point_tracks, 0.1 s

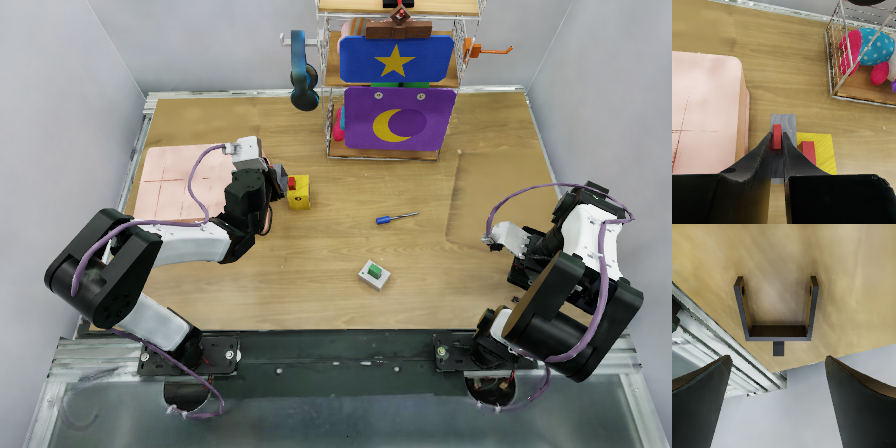R 434 118 825, 2 49 87, 43 -79 43, 81. L -149 -119 909, 3 -75 66, 97 -12 -19, 7. Camera 861, -2 -49 -87
0: (575.2, 256.9, 0.720)
1: (540.8, 302.5, 0.803)
2: (551.0, 260.7, 0.847)
10: (262.2, 210.0, 0.830)
11: (276.0, 170.7, 0.907)
12: (264.8, 172.4, 0.912)

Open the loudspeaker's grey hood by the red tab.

0: (575.3, 256.9, 0.720)
1: (540.9, 302.6, 0.803)
2: (551.1, 260.7, 0.846)
10: (255.9, 214.9, 0.835)
11: (270.3, 174.6, 0.908)
12: (262.7, 176.6, 0.915)
